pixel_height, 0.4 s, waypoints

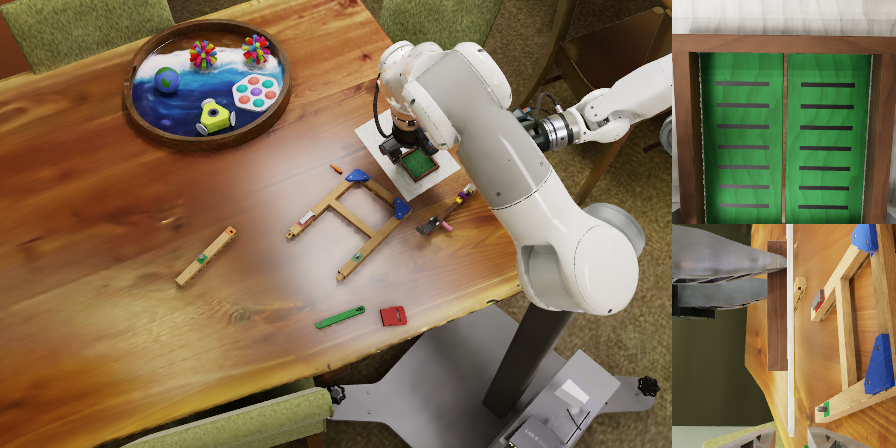R 298 1075 809, -95 18 -25, 14 98 14, 11. L 162 1078 825, 14 98 15, -85 20 -50, 64. Camera 1204, 0 86 51, 100 0 0

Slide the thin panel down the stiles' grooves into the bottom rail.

R478157130500500500499 L411152127500500500459
